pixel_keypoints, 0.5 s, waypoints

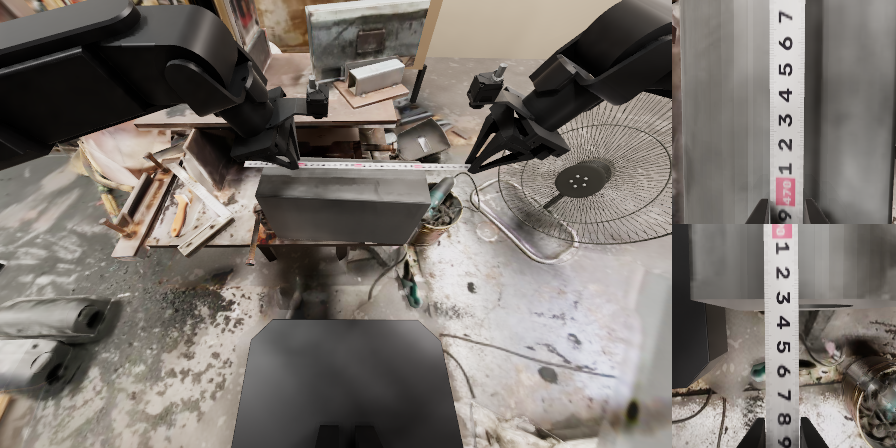R 227 -98 347, -35 45 82, 5 -87 50, 15. L -73 -107 360, 36 34 87, -4 94 -34, 15. Base. Camera 466, -1 -50 -86

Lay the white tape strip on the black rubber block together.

R733333541646434540642421519 L419339531467428528468413513 B500500500
